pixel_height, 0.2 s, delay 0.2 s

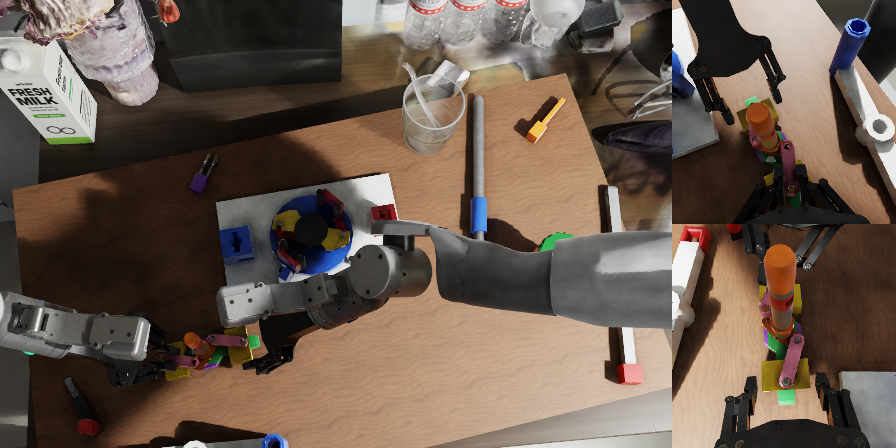R -115 944 158, -69 70 -17, -24 0 97, 56. L -208 916 131, 69 71 -10, -14 0 -99, 13. Camera 1042, 0 95 32, 100 0 0

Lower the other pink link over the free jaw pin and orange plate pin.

R244343090499499500501 L170359125500500500487
